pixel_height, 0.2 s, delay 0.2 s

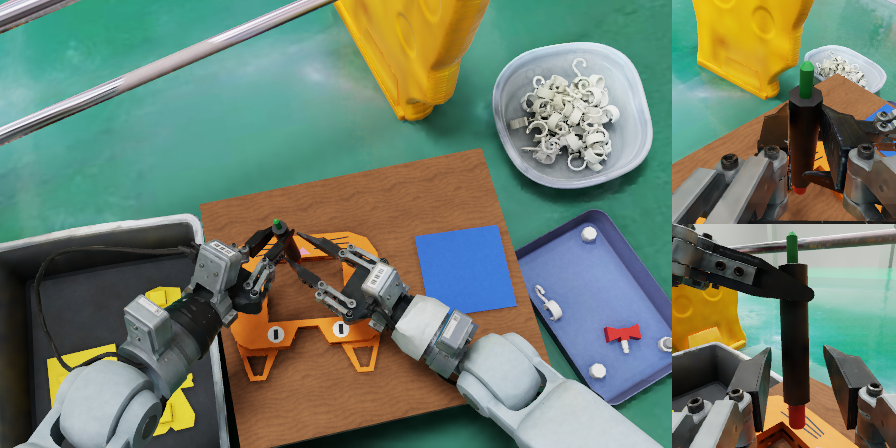R -50 926 316, -84 0 54, 54 -3 84, 36. L -66 888 325, 56 32 77, 83 -17 -53, 18. Camera 1193, 0 94 35, 100 0 0

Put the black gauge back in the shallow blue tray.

R293248266499500500467 L282232304500500500486
